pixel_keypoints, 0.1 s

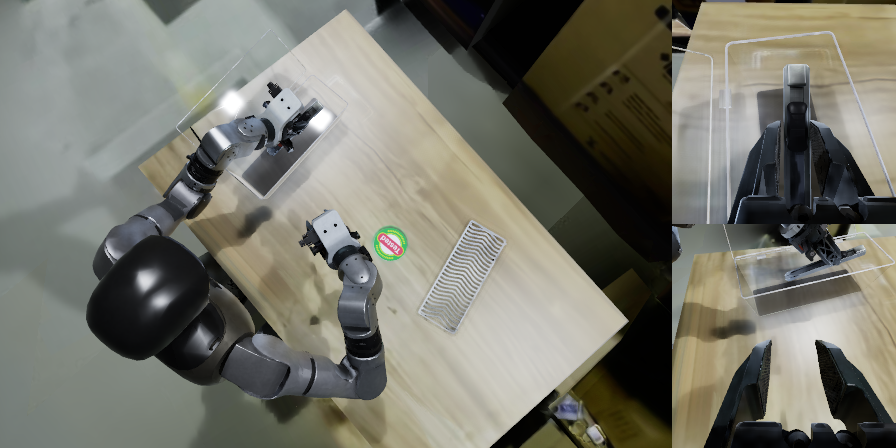R -34 -8 904, -45 -61 65, 85 -52 10, 34. L -70 -218 999, 57 -35 74, 64 76 -13, 21. Camera 1027, 0 -16 -99

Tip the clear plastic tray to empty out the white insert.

R511556500469506500495481500 L432366511472356515466346512
